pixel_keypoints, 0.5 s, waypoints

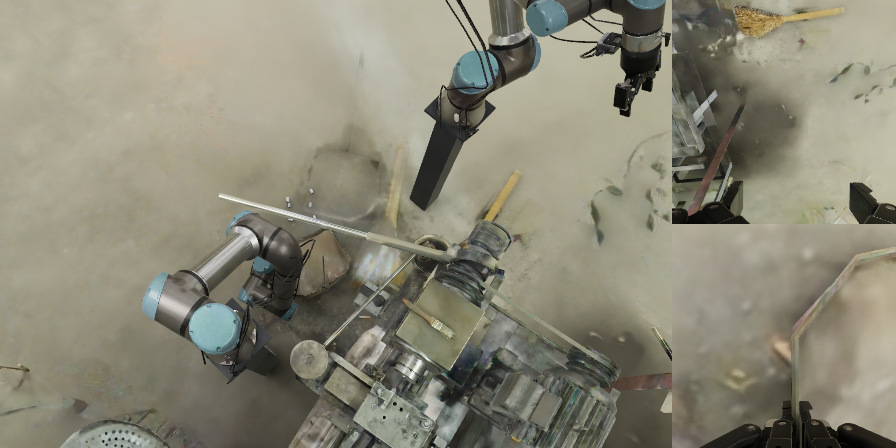R -211 270 2362, 20 40 89, 69 -70 15, 8. L 705 -285 1319, 34 59 74, 68 -69 24, 87. Camera 2389, 0 -31 -95

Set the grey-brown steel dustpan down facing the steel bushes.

R442582502449598502452594501
